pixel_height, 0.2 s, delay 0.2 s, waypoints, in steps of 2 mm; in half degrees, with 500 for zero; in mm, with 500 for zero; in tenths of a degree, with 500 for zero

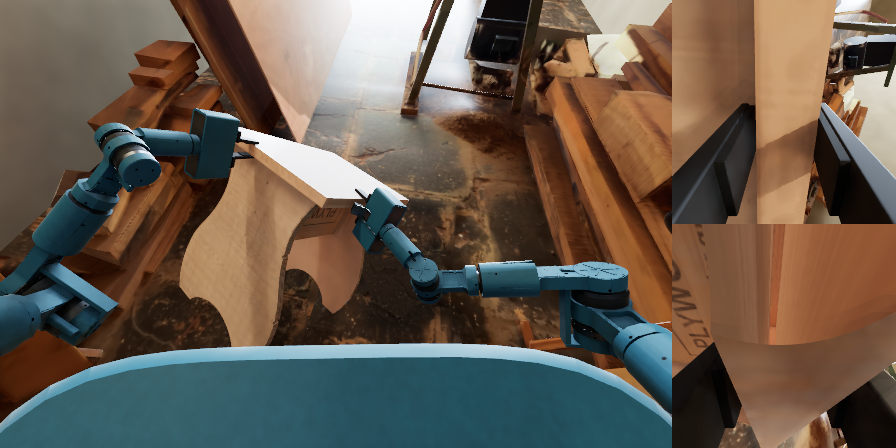R 56 605 530, -40 24 88, 41 -82 41, 30. L -220 481 590, 51 58 64, 35 -82 46, 29. Base. Camera 1262, 0 81 59, 100 1 0

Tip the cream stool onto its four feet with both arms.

R356199329502499499497 L249150390501501501497 B500500500
